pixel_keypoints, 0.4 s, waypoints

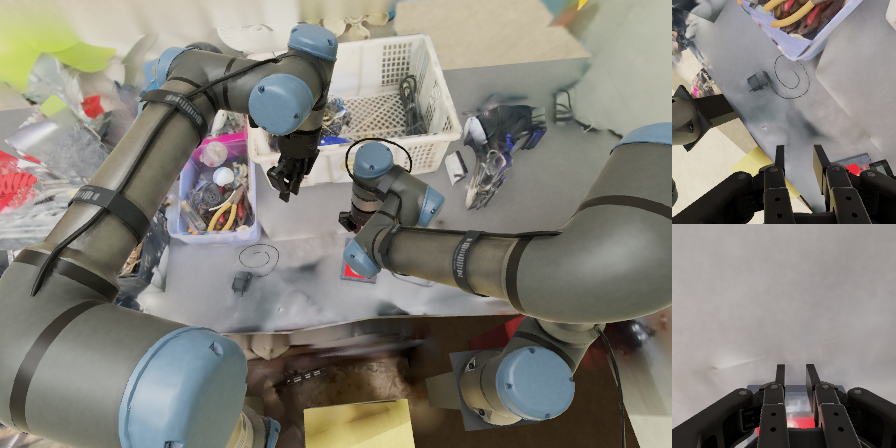R 73 29 1015, 0 50 86, 99 11 -7, 20. L -96 -66 799, -21 68 71, 55 -52 66, 26. Camera 952, -2 -42 -91

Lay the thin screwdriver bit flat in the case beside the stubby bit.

R531480502517515502538519501 L462382500462444503446462497
